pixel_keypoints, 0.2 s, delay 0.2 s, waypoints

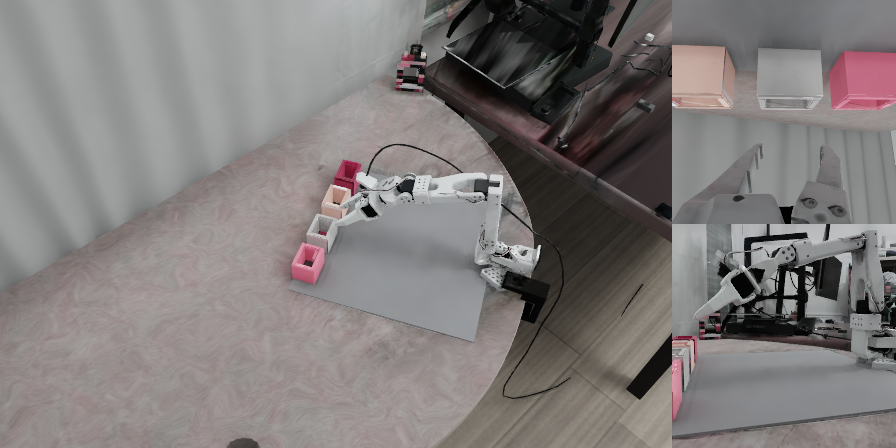R 15 -24 1250, -78 23 58, -25 73 -63, 40. Camera 1040, 0 -65 -76

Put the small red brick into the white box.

R557458496513466496506497496
